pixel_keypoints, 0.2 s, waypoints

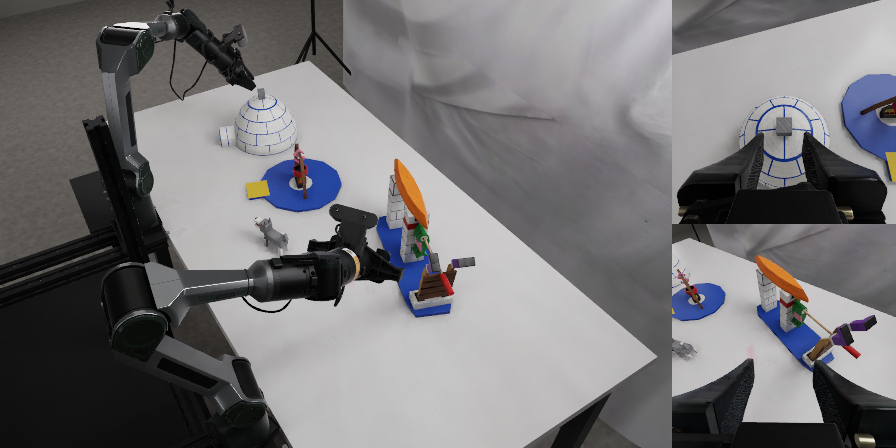R 55 51 1064, 35 -9 93, 91 29 -31, 54. L -228 -374 1602, 62 47 63, 21 67 -71, 36. Camera 1009, 0 -73 -69

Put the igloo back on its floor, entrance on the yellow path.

R508560500511533501552554499 L380244502416296500414279504
